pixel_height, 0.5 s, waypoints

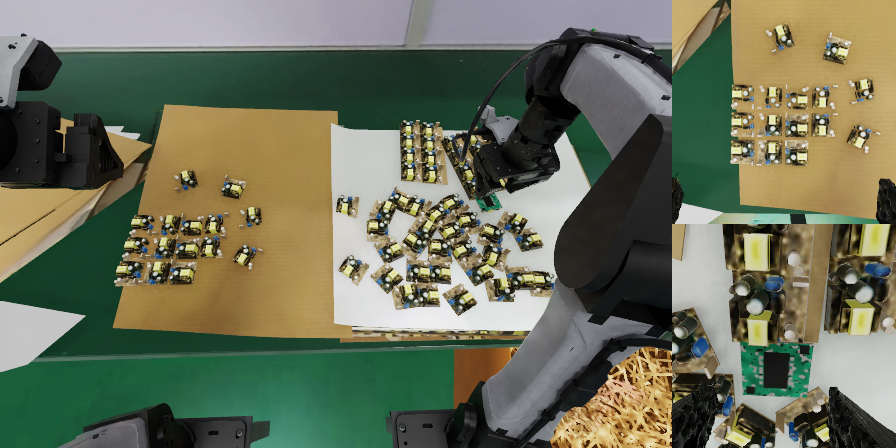R 286 473 339, 0 100 0, 98 0 21, 57. L -280 275 223, -2 90 44, 100 1 2, 94. Camera 523, 1 87 49, 100 -1 0

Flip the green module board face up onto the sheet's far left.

R490201020499500500499
